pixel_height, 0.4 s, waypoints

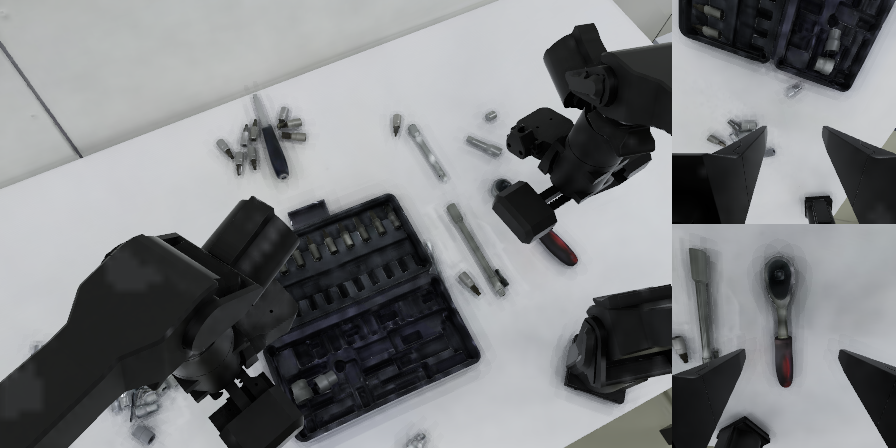R 267 658 332, 1 100 -2, 84 0 55, 86. L -110 592 115, -1 100 -1, 66 0 -75, 50. Camera 703, 0 90 43, 100 0 0

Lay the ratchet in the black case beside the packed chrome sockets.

R554211045500500500500 L177376108500481500499
